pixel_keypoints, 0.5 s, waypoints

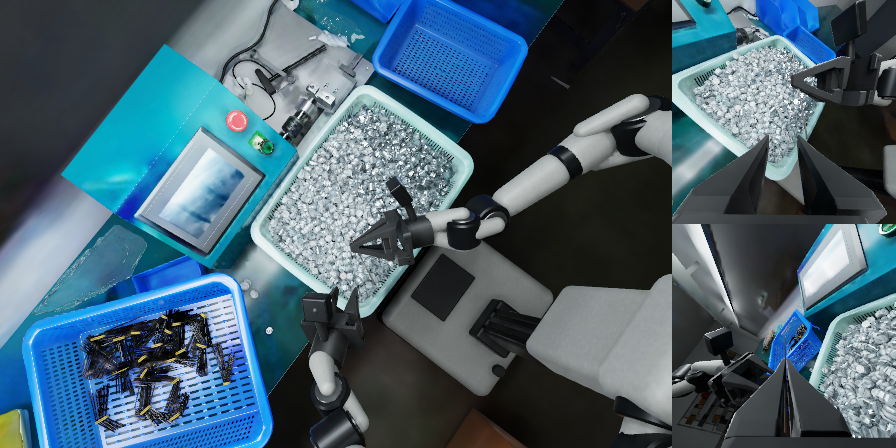R 37 41 755, -97 23 -1, -12 -46 88, 2. L 17 127 763, 26 -71 66, 93 0 -36, 34. Camera 1003, 0 -11 -99

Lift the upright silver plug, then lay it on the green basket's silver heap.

R586505495523537503521528494 L472709499509641529479629519
